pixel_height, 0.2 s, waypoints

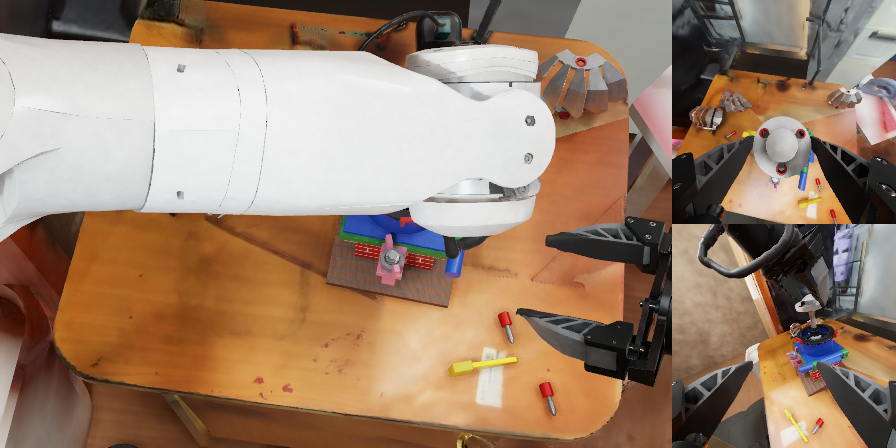R 175 726 252, -89 32 32, 41 28 87, 81. L 67 696 378, -2 87 50, 100 1 2, 68. Camera 924, 0 92 39, 100 0 0

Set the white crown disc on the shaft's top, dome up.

R551285199500500500501 L416134225500500500490
